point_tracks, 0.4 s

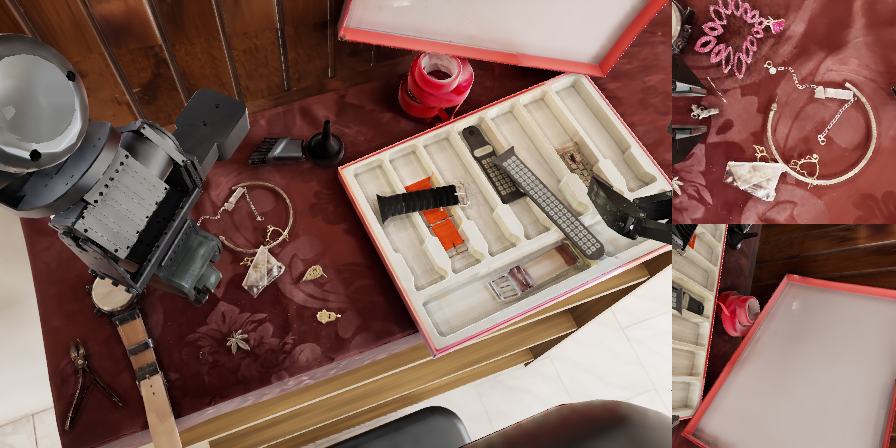R 271 -77 592, -59 -58 56, 80 -54 27, 107. L -148 62 623, 0 40 91, 91 39 -17, 23. Camera 621, 0 -41 -91
0: (738.8, 216.5, 0.524)
1: (573.1, 178.9, 0.575)
2: (663.0, 111.0, 0.609)
10: (157.2, 239.8, 0.513)
11: (207.3, 293.9, 0.619)
12: (170.4, 276.7, 0.627)

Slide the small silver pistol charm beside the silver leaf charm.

10: (162.5, 249.1, 0.526)
11: (210.5, 301.3, 0.632)
12: (175.0, 284.6, 0.639)
